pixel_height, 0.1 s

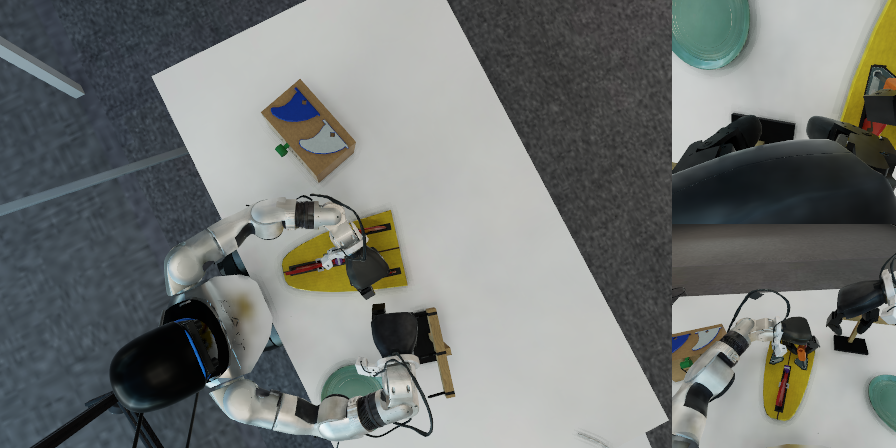R 106 858 -192, -5 97 -24, -29 22 93, 35, tips -24 60 122, -25 110 123, -53 48 55. L 62 957 -79, -6 98 -21, 29 -18 -94, 23, tips 24 66 121, 28 106 118, 58 47 55. Camera 1049, 0 100 4, 100 0 0

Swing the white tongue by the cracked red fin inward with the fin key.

R386332192500500500497t500499500i500501500 L362276092504493499477
